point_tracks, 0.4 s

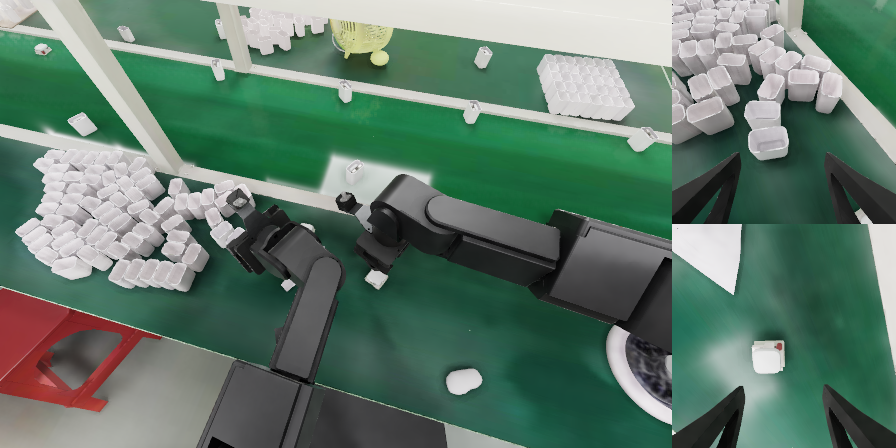R 87 56 558, 0 50 87, 63 -67 38, 59. L -166 16 572, -62 -16 77, 65 -66 39, 66. Base. Camera 593, 0 -50 -87
0: (393.4, 221.9, 0.454)
1: (370.4, 269.5, 0.543)
2: (394.6, 239.6, 0.573)
10: (279.1, 245.9, 0.480)
11: (265.9, 217.6, 0.589)
12: (231.7, 247.5, 0.556)
base: (0.000, 0.000, 0.000)

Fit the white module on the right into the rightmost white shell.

0: (391.5, 225.0, 0.456)
1: (367.4, 272.5, 0.544)
2: (392.4, 242.4, 0.575)
10: (279.2, 245.9, 0.480)
11: (266.2, 217.4, 0.589)
12: (231.5, 247.8, 0.555)
base: (0.001, 0.000, 0.000)
